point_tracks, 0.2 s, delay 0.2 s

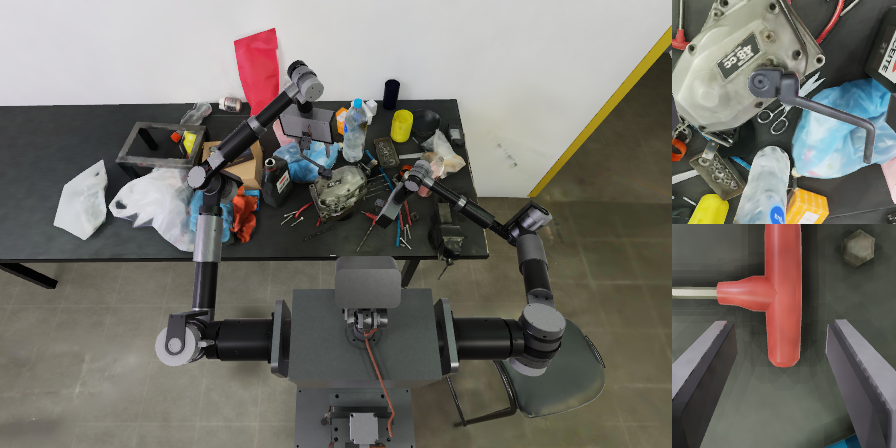R 174 -27 1385, -21 33 92, 49 -78 39, 33. L -67 -222 1120, 8 47 88, -95 -22 20, 82. Camera 1261, -2 -46 -89
0: (393.1, 205.1, 1.274)
1: (378.9, 222.5, 1.375)
2: (385.1, 211.6, 1.395)
10: (308.7, 123.7, 1.015)
11: (298.7, 148.4, 1.131)
12: (330.0, 154.6, 1.110)

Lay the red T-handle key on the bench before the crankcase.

0: (392.6, 205.8, 1.281)
1: (378.7, 223.0, 1.381)
2: (384.6, 212.3, 1.402)
10: (308.7, 123.7, 1.014)
11: (298.7, 148.4, 1.130)
12: (330.0, 154.6, 1.110)
